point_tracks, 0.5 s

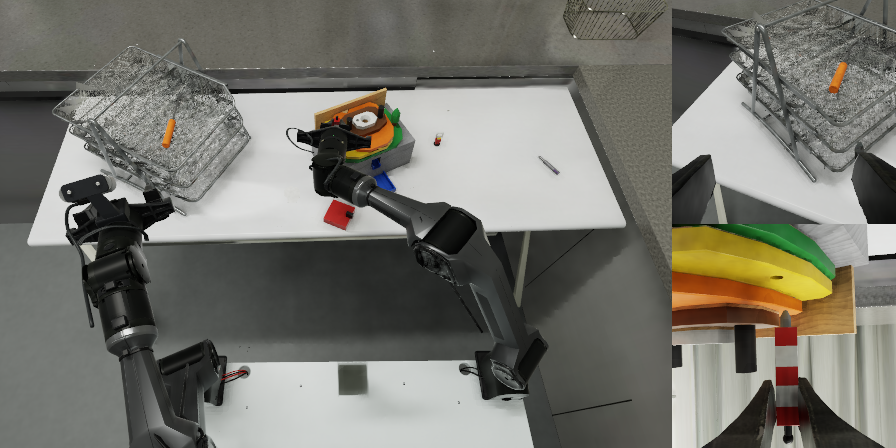R 1 -223 935, 7 -61 79, -100 -9 2, 12. L -361 -41 703, -37 -50 79, 92 -34 21, 83. Camera 895, 1 -49 -87
0: (332.3, 150.7, 0.841)
1: (343.5, 126.1, 0.935)
2: (329.6, 124.9, 0.935)
10: (120.7, 236.5, 0.608)
11: (154.5, 190.0, 0.714)
12: (92.1, 209.6, 0.692)

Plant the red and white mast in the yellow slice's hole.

0: (332.4, 153.3, 0.848)
1: (341.6, 129.2, 0.943)
2: (332.8, 128.4, 0.944)
10: (120.9, 236.4, 0.608)
11: (154.7, 190.0, 0.714)
12: (92.1, 209.6, 0.692)
